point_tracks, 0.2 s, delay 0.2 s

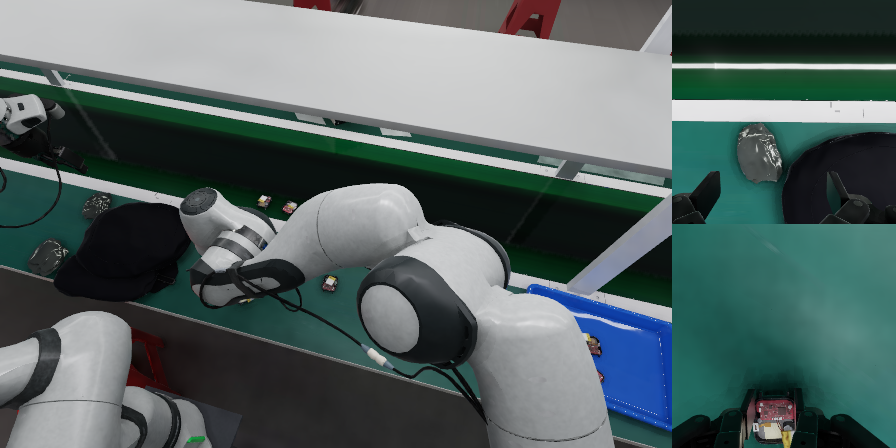R -244 165 932, 0 58 81, 93 -31 22, 36. L -680 -144 935, 8 33 94, 97 21 -16, 89. Camera 869, 0 -58 -81
0: (229.4, 265.4, 0.835)
1: (229.9, 292.3, 0.926)
2: (251.3, 284.8, 0.938)
10: (30.3, 142.9, 0.822)
11: (89.3, 172.0, 0.927)
12: (53.1, 164.1, 0.944)

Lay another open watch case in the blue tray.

0: (232.3, 256.4, 0.799)
1: (239.5, 282.9, 0.894)
2: (247.5, 280.0, 0.898)
10: (30.4, 142.9, 0.822)
11: (89.4, 172.1, 0.927)
12: (52.9, 164.1, 0.944)
